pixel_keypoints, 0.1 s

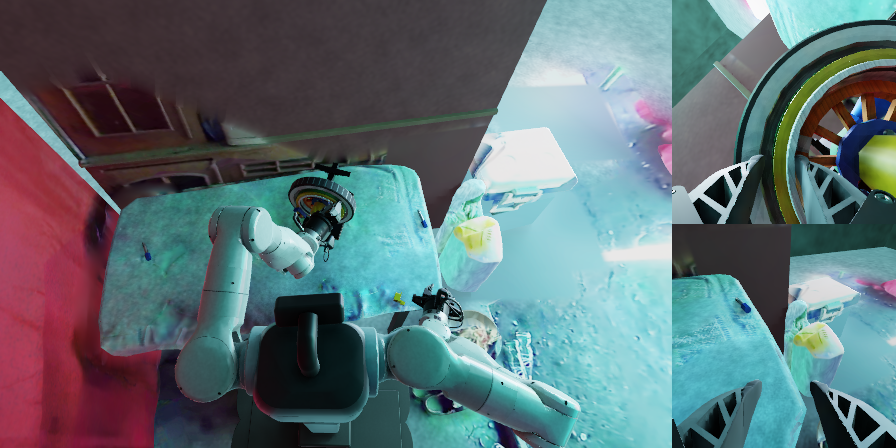R 322 208 1271, 29 -44 85, 94 29 -17, 40. L -3 -68 1308, 45 -66 60, -70 15 69, 24. Camera 1320, 0 -50 -86

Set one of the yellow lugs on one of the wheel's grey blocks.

R598633500593594499610602501 L481505500493471503505467497
